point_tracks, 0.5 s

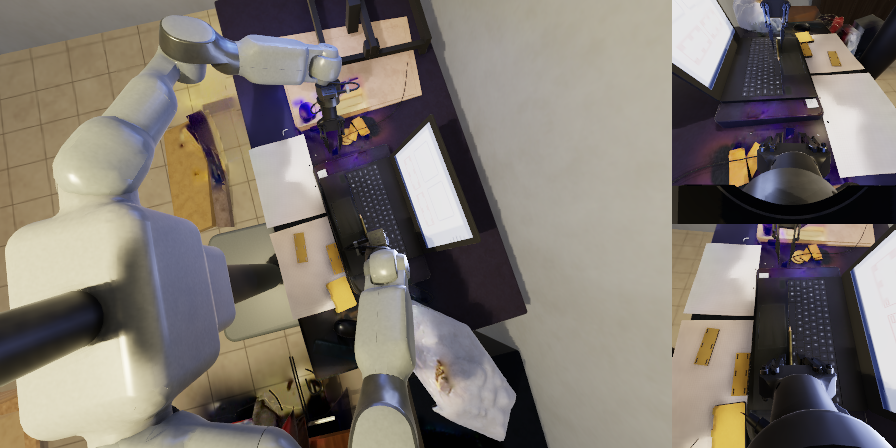R 105 39 941, -5 -21 98, 95 -31 -2, 29. L -6 -269 1019, 11 66 74, -98 20 -3, 38. Camera 989, 0 -13 -99
0: (374.1, 246.2, 0.824)
1: (360.5, 238.0, 0.941)
2: (374.5, 233.5, 0.941)
10: (330.1, 117.8, 0.930)
11: (326.3, 150.7, 1.018)
12: (342.2, 147.6, 1.019)

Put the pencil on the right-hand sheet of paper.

0: (374.0, 246.5, 0.825)
1: (364.5, 237.1, 0.943)
2: (370.3, 235.3, 0.942)
10: (330.0, 117.8, 0.930)
11: (326.3, 150.7, 1.018)
12: (342.1, 147.6, 1.019)
